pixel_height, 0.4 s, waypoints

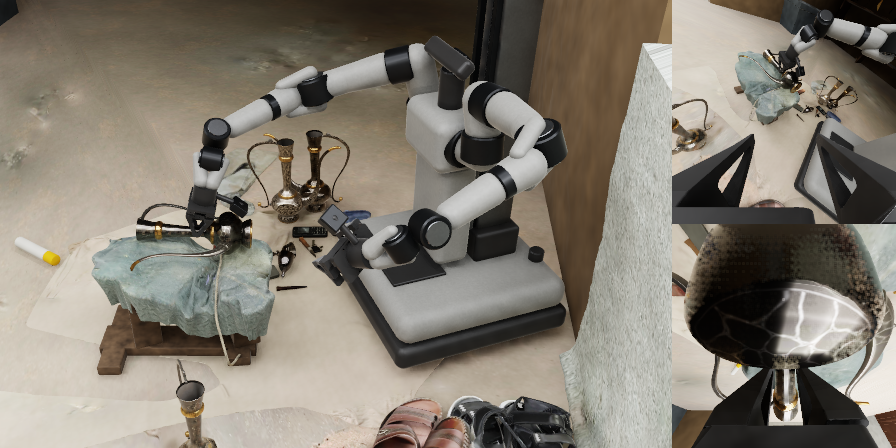R -343 1062 1527, -26 97 -2, 4 -1 -100, 27. L -13 893 1211, -61 43 67, 59 -33 74, 77. Camera 1393, 0 56 83, 100 0 0

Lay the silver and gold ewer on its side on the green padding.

R198231329501499499528 L330250500500500500501
